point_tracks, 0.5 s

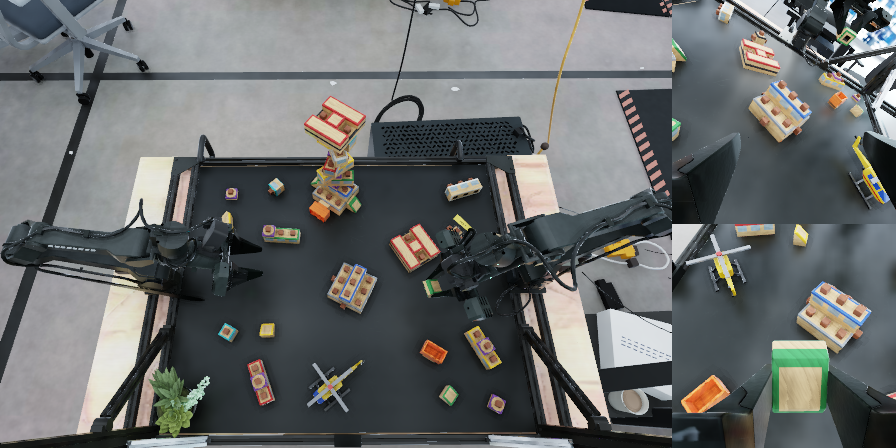R 209 134 842, -67 46 58, -26 -88 40, 31. L -176 83 883, 95 13 29, 18 56 -81, 80. Camera 1010, 0 -41 -91
0: (484.6, 264.4, 0.772)
1: (438.5, 298.4, 0.832)
2: (430.0, 275.9, 0.852)
10: (200.6, 255.5, 0.847)
11: (257.3, 276.1, 0.842)
12: (256.7, 247.7, 0.923)

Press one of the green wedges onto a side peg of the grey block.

0: (484.5, 264.4, 0.772)
1: (435.9, 291.5, 0.838)
2: (432.5, 282.6, 0.846)
10: (226.9, 252.3, 0.799)
11: (289.7, 262.6, 0.835)
12: (270.4, 239.6, 0.907)
